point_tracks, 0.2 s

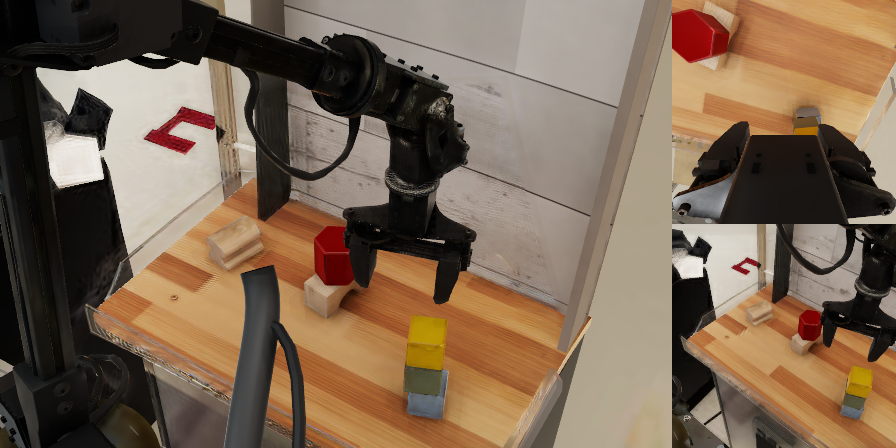R 54 40 676, 0 75 66, 96 18 -21, 55. Camera 585, 0 -76 -65
0: (414.0, 152.2, 0.597)
1: (358.8, 265.6, 0.684)
2: (451.9, 284.1, 0.669)

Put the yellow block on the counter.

0: (428.4, 163.3, 0.584)
1: (368.4, 277.8, 0.670)
2: (464.8, 296.4, 0.656)
